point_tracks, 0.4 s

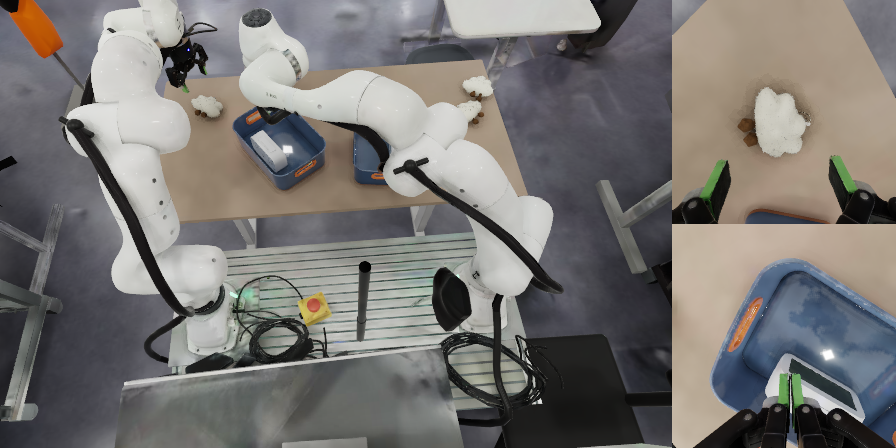R -214 -344 1171, -11 34 93, 93 37 -2, 0. L -465 -467 1262, 2 43 90, 52 -77 36, 83. Camera 1047, -2 -43 -90
0: (263.9, 85.7, 1.059)
1: (263.4, 111.1, 1.171)
2: (269.4, 113.4, 1.170)
10: (181.9, 52.9, 1.154)
11: (205.7, 73.5, 1.281)
12: (185.4, 93.3, 1.243)

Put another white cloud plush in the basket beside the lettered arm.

0: (274.4, 84.3, 1.062)
1: (267.2, 107.8, 1.174)
2: (285.3, 114.6, 1.172)
10: (178.4, 56.6, 1.172)
11: (200.7, 76.7, 1.299)
12: (183.4, 95.9, 1.262)
